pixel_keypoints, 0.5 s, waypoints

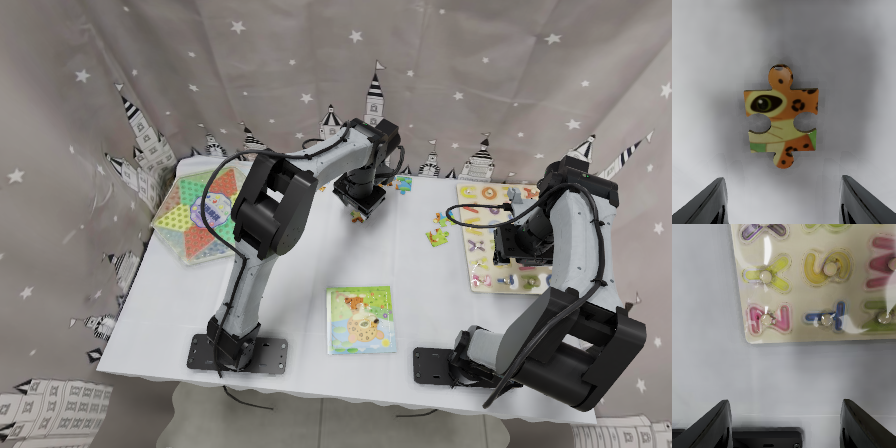R 345 71 747, 0 47 88, 100 5 -3, 54. L 51 -37 906, -1 48 88, 74 59 -31, 55. Camera 827, 0 -47 -88

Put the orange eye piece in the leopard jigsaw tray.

R702513501653552501693555501 L524436515533492514509466513
